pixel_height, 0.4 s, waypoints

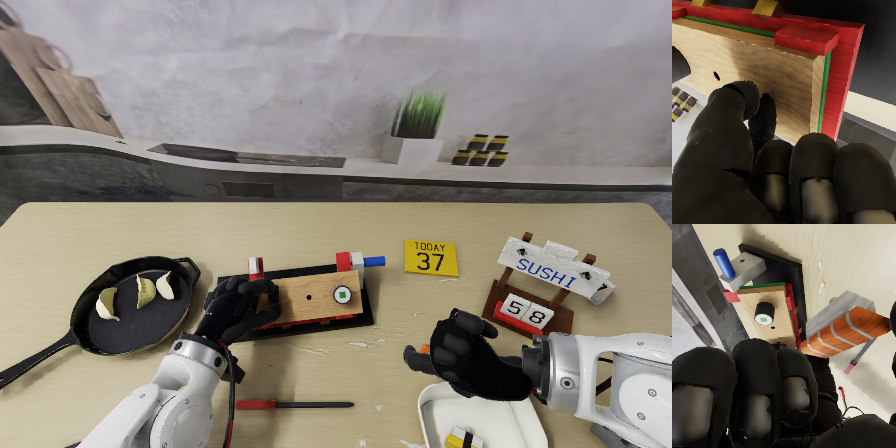R 140 505 219, -12 96 25, 84 24 -49, 52, tips -55 -130 189, -37 -196 191, -26 -129 97, -21 -133 86, 2 -125 79. L -100 535 338, 83 44 35, -34 -11 93, 0, tips -21 143 196, -7 144 183, -20 121 110, -9 124 99, 0 121 84. Camera 615, -1 72 70, 100 1 0

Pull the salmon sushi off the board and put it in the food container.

R481383094501478477457t500500500i500500500 L282299080500500500500t500500500i500500500
